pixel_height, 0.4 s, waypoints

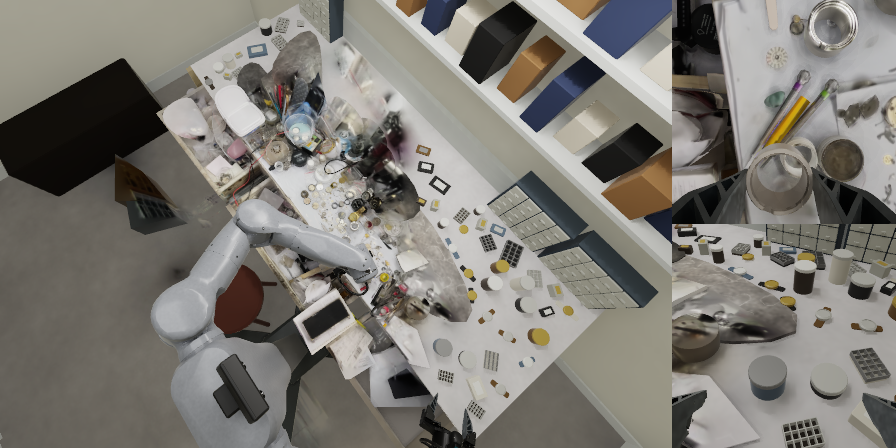R 325 983 -242, 42 54 73, 88 -4 -48, 82. L 55 1118 175, -7 99 14, 88 0 48, 33. Camera 1187, 0 96 28, 100 0 0

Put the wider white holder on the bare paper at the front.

L323230071500527500495
